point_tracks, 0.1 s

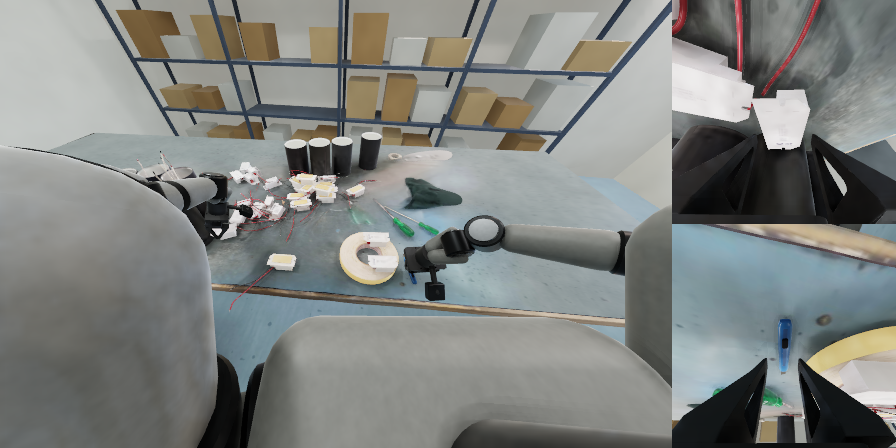R 243 133 594, -2 45 89, -100 4 -5, 36. L -429 21 686, -33 74 58, 36 67 -65, 66. Base. Camera 547, 1 -69 -72
0: (430.7, 254.3, 0.487)
1: (421.5, 265.7, 0.596)
2: (404.0, 266.5, 0.593)
10: (217.2, 203.1, 0.616)
11: (218.0, 238.1, 0.658)
12: (219.1, 221.9, 0.714)
base: (0.000, 0.000, 0.000)

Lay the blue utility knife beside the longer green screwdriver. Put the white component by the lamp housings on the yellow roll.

0: (430.4, 255.4, 0.492)
1: (421.7, 266.6, 0.600)
2: (404.0, 267.4, 0.597)
10: (217.6, 204.2, 0.620)
11: (218.3, 239.0, 0.662)
12: (219.5, 222.7, 0.718)
